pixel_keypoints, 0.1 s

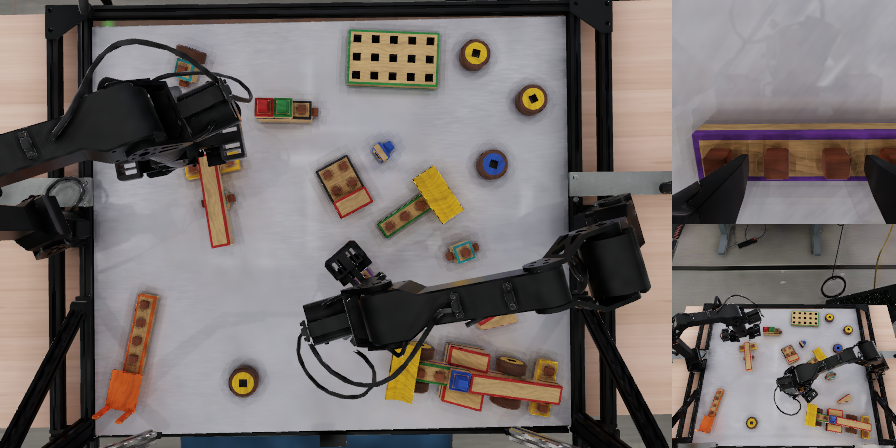R 62 109 824, 0 0 100, -65 -76 0, 61. L -218 -103 749, 0 2 100, -98 19 -1, 45. Camera 858, 0 0 -100

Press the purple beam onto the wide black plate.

R541609504543606504527581503 L335381500
